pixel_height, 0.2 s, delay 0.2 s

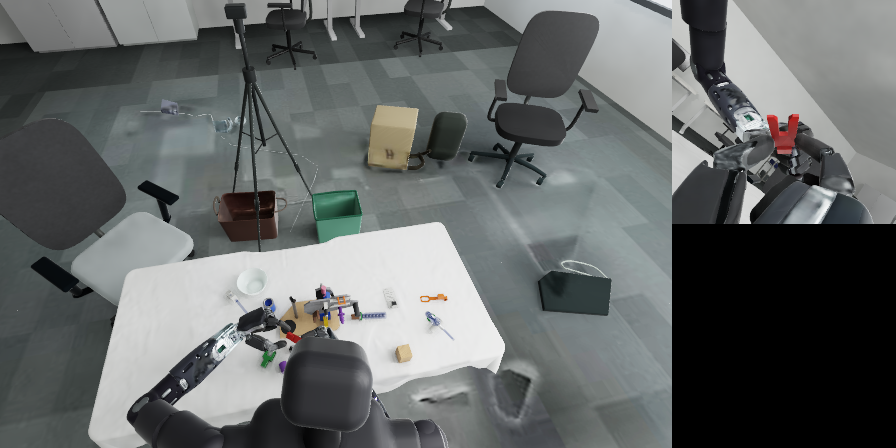R -100 944 333, -90 -42 -3, 28 -65 70, 19, tips 17 20 127, 21 70 146, 6 38 86, -11 34 83, -29 33 81. L -150 946 354, 96 24 -16, 28 -66 69, 32, tips -34 8 128, -34 71 145, -11 34 84, 6 36 82, 22 39 80. Camera 1186, 0 78 63, 100 0 0

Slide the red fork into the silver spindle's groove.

R302342242500500500481t500500500i500500500 L291336237499500500468t500507500i502493499
